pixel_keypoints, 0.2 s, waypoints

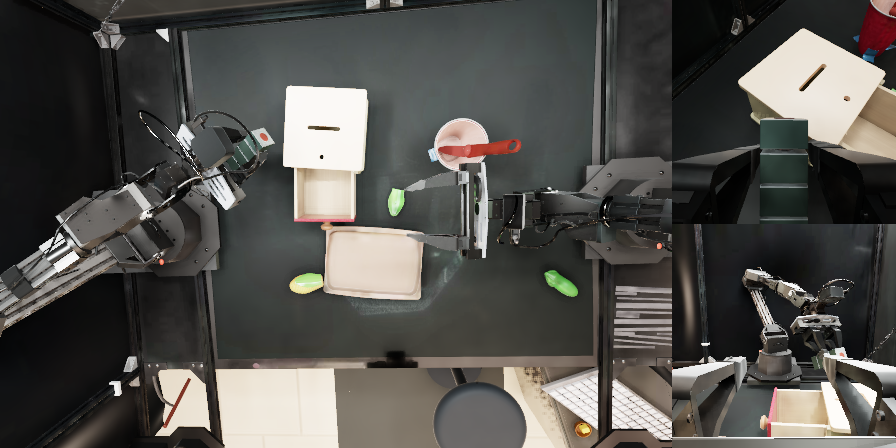R 119 -18 667, -100 6 -7, -5 -99 -12, 66. L -146 -137 754, 67 -49 56, 58 82 2, 36. Camera 901, -10 12 -99

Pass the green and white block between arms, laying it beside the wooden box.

R649476501576525502575439502 L361411517416381531409368531
